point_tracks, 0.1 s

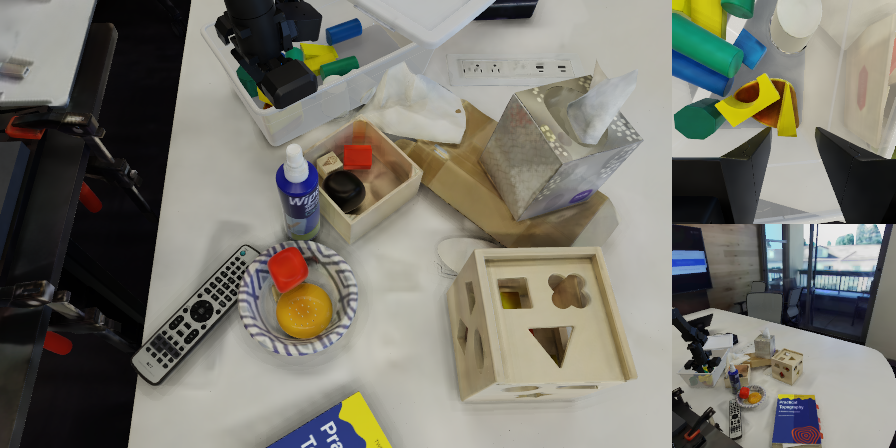R -90 -186 695, 9 52 85, 53 70 -49, 40. Camera 614, 0 -46 -89
0: (254.3, 22.7, 0.593)
1: (264.7, 83.8, 0.710)
2: (283.8, 107.2, 0.681)

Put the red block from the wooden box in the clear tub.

0: (255.3, 14.4, 0.579)
1: (261.6, 73.7, 0.699)
2: (290.3, 101.0, 0.668)
